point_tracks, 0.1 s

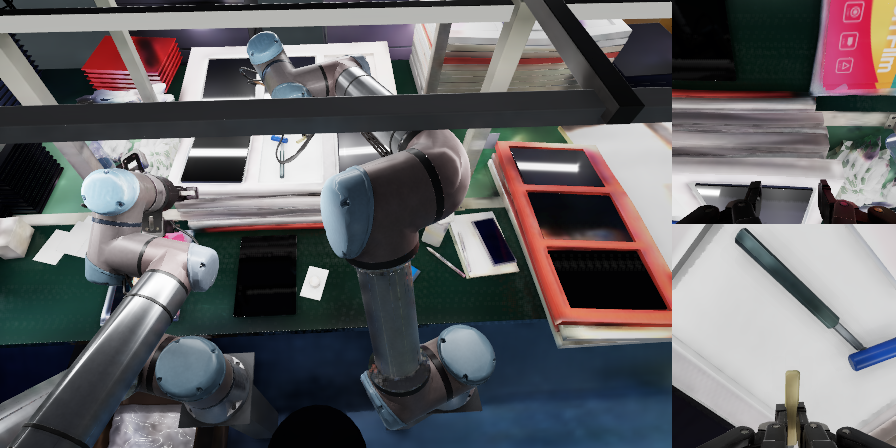R -83 -259 1075, 23 37 90, -72 -55 42, 10. L -377 -71 908, -4 -7 100, -100 4 -4, 50. Camera 972, 1 -56 -83
0: (293.0, 105.7, 0.967)
1: (310.7, 135.7, 1.069)
2: (303.6, 130.9, 1.081)
10: (158.4, 193.9, 0.789)
11: (165.3, 195.0, 0.907)
12: (194.5, 193.9, 0.909)

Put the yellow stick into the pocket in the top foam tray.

0: (292.2, 96.0, 1.026)
1: (308.1, 125.1, 1.129)
2: (303.5, 122.1, 1.137)
10: (158.4, 194.0, 0.789)
11: (165.2, 195.1, 0.907)
12: (194.6, 193.9, 0.909)
